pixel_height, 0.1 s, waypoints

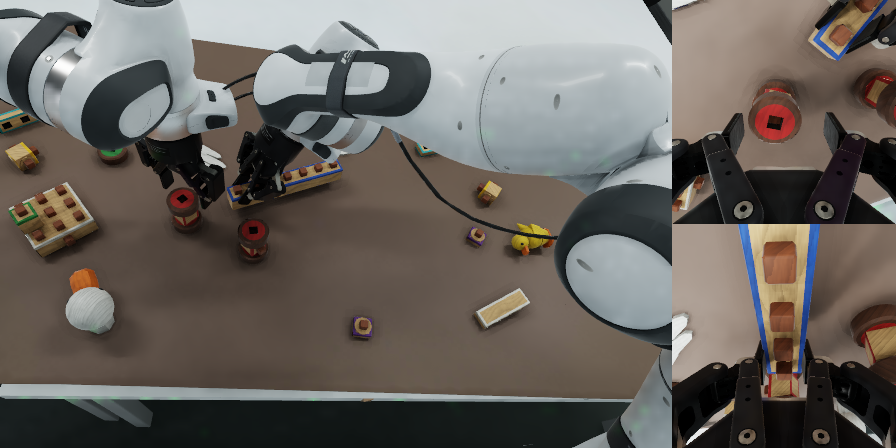R -61 663 467, -45 87 -21, 42 0 -91, 32. L -145 623 425, 3 100 -3, 88 -4 -47, 74. Camera 714, 14 84 53, 99 -16 0

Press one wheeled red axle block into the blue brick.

R242192051501501500468 L182196085503498503499
